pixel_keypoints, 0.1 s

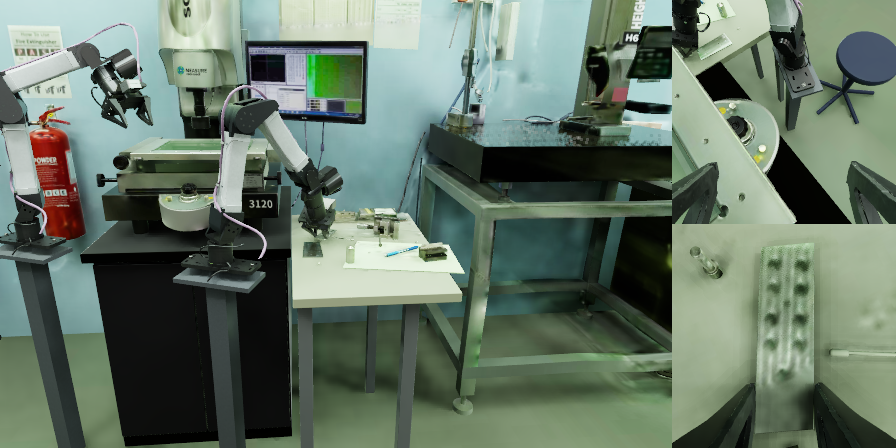R -47 33 1460, 13 68 72, 94 14 -30, 33. L -555 -283 1296, 60 78 -16, -55 25 -79, 74. Camera 515, 1 -95 -32

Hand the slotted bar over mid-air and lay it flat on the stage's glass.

R481438482484481481490481488 L281302500289351503317347497
